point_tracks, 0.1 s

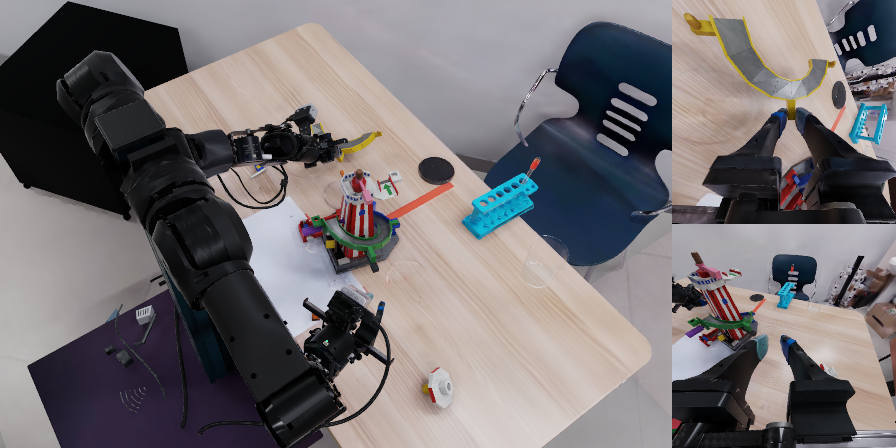R 65 125 998, 59 -47 65, 79 50 -35, 15. L 0 -157 1373, 57 -1 82, 81 -17 -56, 10. Camera 1094, 1 -57 -82
0: (332.3, 346.0, 0.919)
1: (367.4, 295.4, 1.004)
2: (385.1, 307.3, 0.992)
10: (303.2, 148.6, 1.274)
11: (341.6, 151.9, 1.364)
12: (330.7, 155.0, 1.381)

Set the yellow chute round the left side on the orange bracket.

0: (332.4, 346.0, 0.919)
1: (367.6, 295.5, 1.004)
2: (385.1, 307.2, 0.992)
10: (302.9, 148.2, 1.274)
11: (339.3, 151.5, 1.367)
12: (332.0, 153.5, 1.379)
